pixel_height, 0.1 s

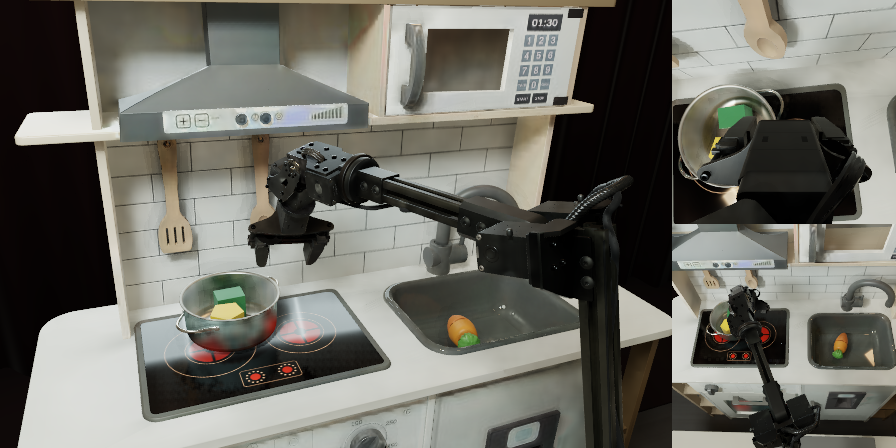R -56 304 626, -19 87 45, 96 6 27, 49. Camera 407, 1 39 92, 100 -2 0

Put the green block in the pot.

R307249106499507499501
